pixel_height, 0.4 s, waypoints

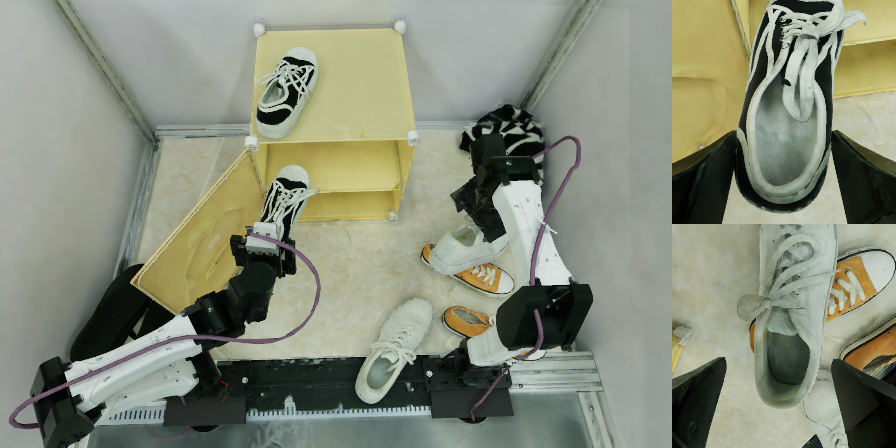R 320 793 427, 32 92 21, 51 2 -86, 85. L -141 759 365, 7 18 98, 100 5 -8, 70. Camera 996, 0 88 47, 100 0 0

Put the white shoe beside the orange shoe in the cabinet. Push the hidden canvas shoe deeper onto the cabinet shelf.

R476222202499500500501 L287201231497491494459
